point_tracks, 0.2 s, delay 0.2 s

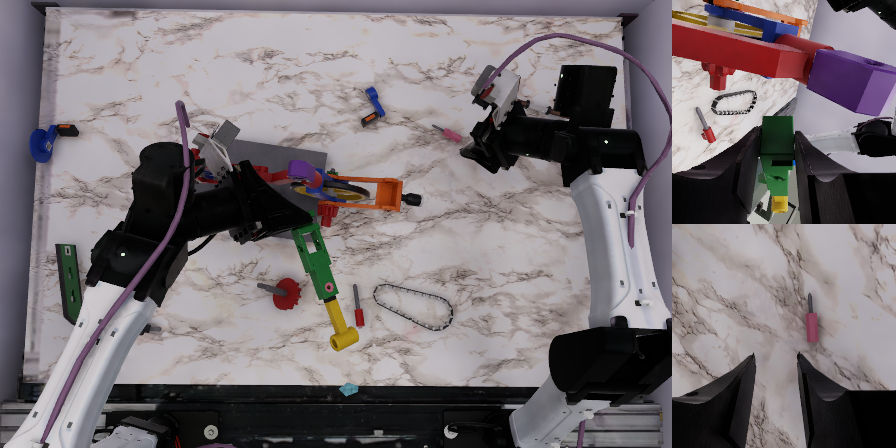R 226 -138 760, -64 -27 71, 54 -83 17, 34. L -56 -12 649, 81 -26 53, 47 -24 -85, 24. Camera 853, 1 -8 -100
0: (540.6, 152.8, 0.674)
1: (463.3, 154.2, 0.756)
2: (479.1, 128.2, 0.765)
10: (216.9, 238.5, 0.586)
11: (303.2, 211.5, 0.631)
12: (290.7, 219.4, 0.668)

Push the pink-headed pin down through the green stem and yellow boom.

0: (536.0, 147.5, 0.715)
1: (463.8, 149.4, 0.799)
2: (478.2, 123.3, 0.804)
10: (216.9, 238.5, 0.586)
11: (299.6, 213.7, 0.641)
12: (294.0, 217.3, 0.658)
